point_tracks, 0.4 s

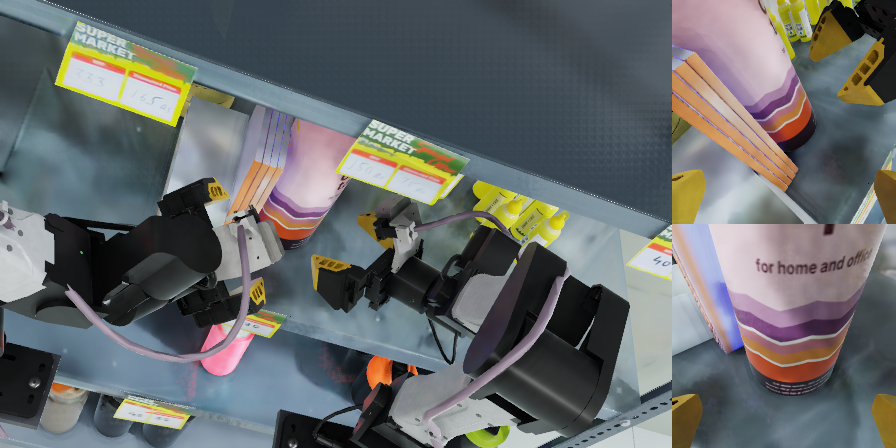R 9 23 994, -80 -45 39, 60 -50 63, 93. L -111 19 870, 48 -25 84, 37 93 6, 94. Camera 857, 37 -50 -78
0: (423.7, 288.6, 0.946)
1: (316.0, 266.3, 0.958)
2: (369.0, 219.9, 1.029)
10: (163.6, 273.9, 0.769)
11: (255.2, 288.9, 0.874)
12: (216.4, 193.6, 0.867)

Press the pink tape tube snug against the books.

done
